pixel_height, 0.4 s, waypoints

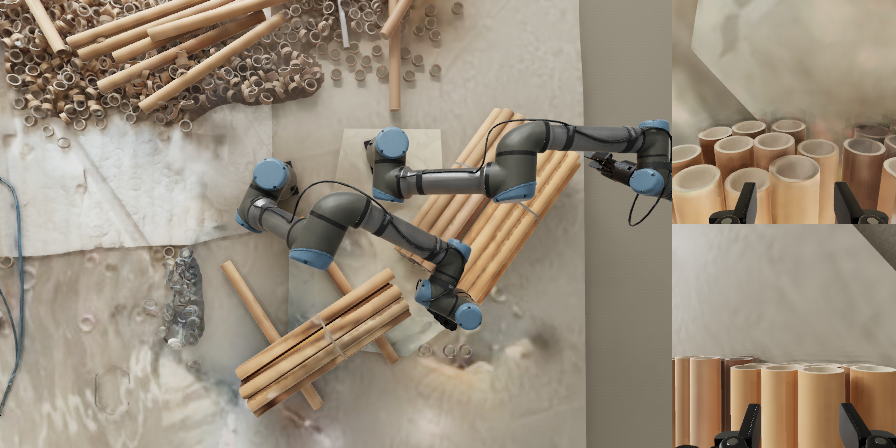R 928 1440 259, -37 80 46, 66 58 -47, 54. L 430 1457 -216, 11 99 9, -80 4 59, 54. Camera 1624, 1 100 2, 100 -1 0

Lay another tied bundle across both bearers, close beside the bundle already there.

R575159116500500500501 L449288117500500500500
